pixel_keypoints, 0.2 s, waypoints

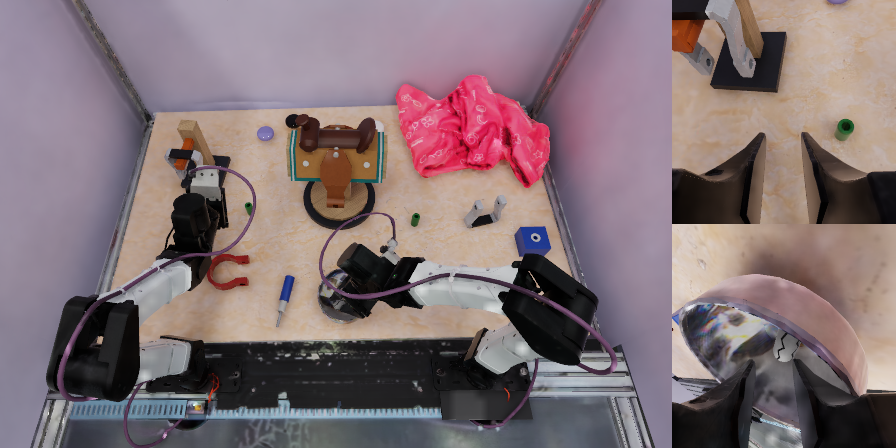R 10 172 947, -36 18 92, 70 70 14, 32. L -287 -55 992, -7 -67 74, 99 2 11, 26. Camera 951, -3 -49 -87

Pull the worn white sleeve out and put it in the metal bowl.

R531609464496589464513616471 L354504529370444510353441507
